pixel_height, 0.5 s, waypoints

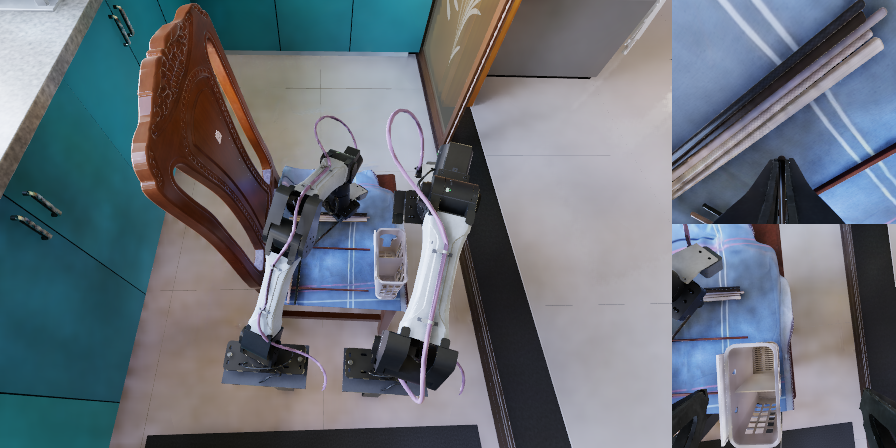R 189 659 411, 4 89 46, 100 0 -8, 90. L 11 918 551, 2 100 -5, 74 -5 -67, 4. Camera 970, 0 87 50, 100 0 0

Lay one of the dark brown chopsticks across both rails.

R422212311 L321216068506446501496
